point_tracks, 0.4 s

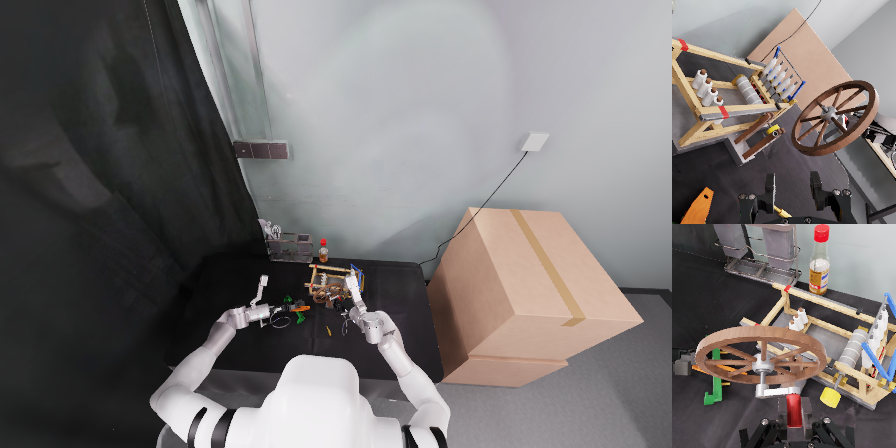R 19 320 1105, -41 -10 91, 90 -22 38, 13. L -157 346 1148, 92 -12 37, 36 -10 -93, 35. Camera 1213, 3 -69 -73
0: (353.9, 311.4, 0.996)
1: (337.1, 301.2, 1.099)
2: (344.0, 298.6, 1.111)
10: (272.3, 309.7, 1.103)
11: (301.5, 304.2, 1.123)
12: (298.6, 302.0, 1.174)

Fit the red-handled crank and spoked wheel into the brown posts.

0: (339.6, 310.3, 1.007)
1: (334.2, 296.8, 1.124)
2: (338.7, 297.7, 1.127)
10: (263.4, 299.8, 1.117)
11: (292.1, 297.5, 1.163)
12: (287.1, 289.8, 1.204)
